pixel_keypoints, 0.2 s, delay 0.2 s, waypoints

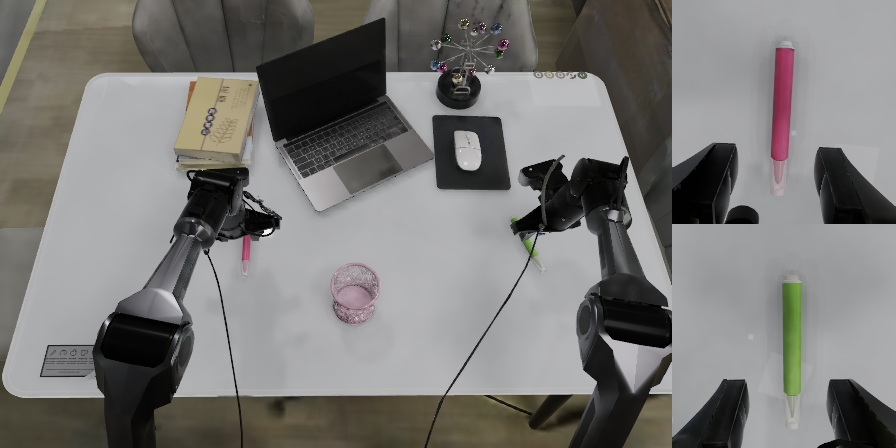R 383 11 997, -6 36 93, 95 -26 16, 41. L -180 20 984, -2 30 95, 100 -2 2, 40. Camera 955, 1 -48 -88

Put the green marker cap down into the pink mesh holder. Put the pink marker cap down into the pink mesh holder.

R713460565675502558699491557 L401470569424500561397501561
